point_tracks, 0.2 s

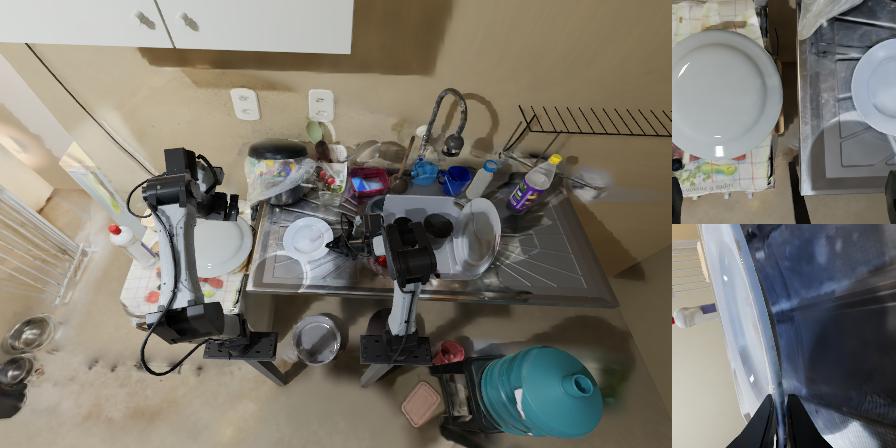R -21 76 1081, -88 7 47, 41 61 68, 7. L -314 -36 819, 0 10 100, 100 5 0, 98. Camera 1098, 2 -54 -84
0: (361.4, 244.4, 1.025)
1: (328.2, 243.6, 1.072)
2: (331.5, 247.9, 1.090)
10: (197.1, 202.7, 0.700)
11: (239.6, 211.2, 0.819)
12: (195.1, 209.2, 0.819)

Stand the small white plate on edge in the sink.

0: (360.6, 241.9, 1.025)
1: (328.6, 240.6, 1.080)
2: (331.1, 243.8, 1.093)
10: (197.1, 202.8, 0.700)
11: (239.7, 211.2, 0.819)
12: (195.1, 209.2, 0.819)
